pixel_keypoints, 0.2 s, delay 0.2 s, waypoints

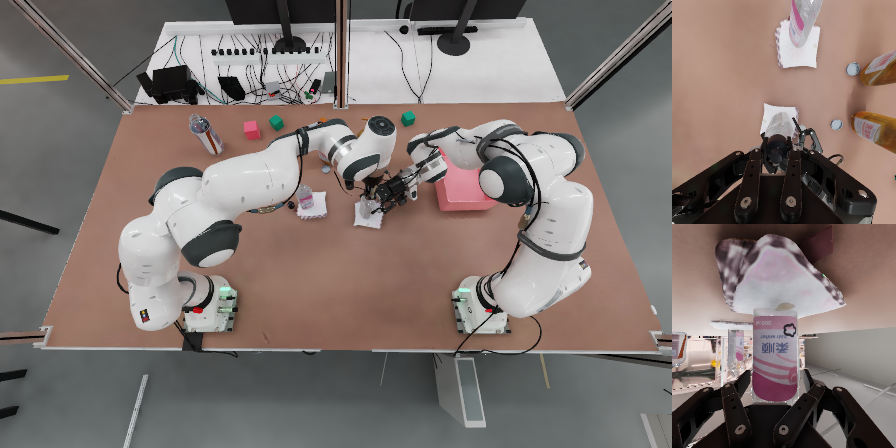R 122 -78 1034, -85 53 -1, 50 81 -31, 85. L 121 -117 947, 1 36 93, -4 -93 36, 33. Camera 1051, -1 -36 -93

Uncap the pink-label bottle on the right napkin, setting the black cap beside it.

R557446502525453503541486500 L518434523515455514515462526
